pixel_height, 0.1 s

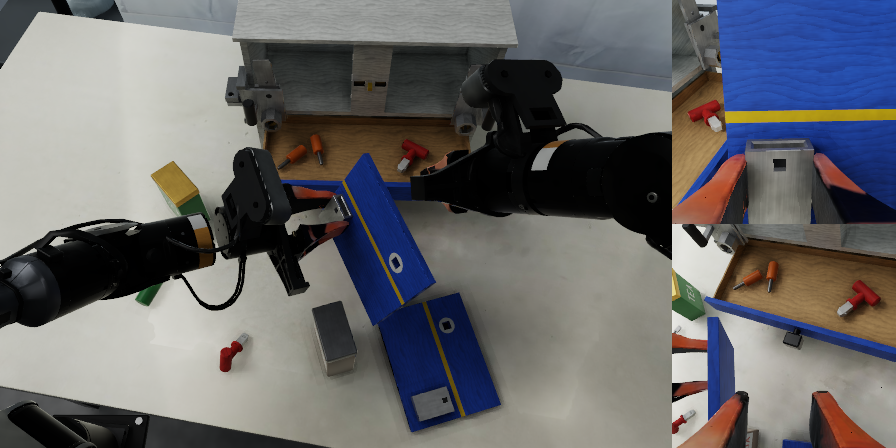R 114 422 279, -42 76 50, 90 30 30, 36. L -3 511 287, 87 33 36, 35 9 -93, 32. Camera 704, 1 88 47, 100 -1 0

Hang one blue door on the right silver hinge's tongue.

R422204280495488506501 L330214193500500500486
